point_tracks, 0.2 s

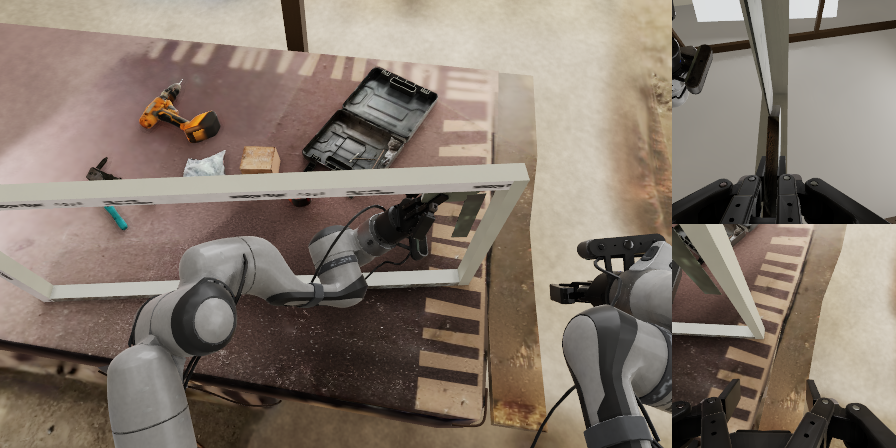R 443 119 848, -2 5 100, 100 -8 2, 67. L 208 -57 904, 55 -42 -72, -2 -87 49, 12. Camera 1193, -2 -49 -87
0: (612.9, 294.3, 0.728)
1: (549.6, 289.7, 0.847)
2: (595.5, 285.9, 0.849)
10: (400.8, 220.9, 0.991)
11: (438.9, 188.7, 0.912)
12: (441.1, 202.3, 0.896)

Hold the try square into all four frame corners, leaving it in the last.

0: (612.6, 294.3, 0.728)
1: (549.4, 289.6, 0.847)
2: (595.4, 285.8, 0.849)
10: (407.4, 220.3, 0.983)
11: (446.6, 190.1, 0.900)
12: (448.1, 198.6, 0.891)
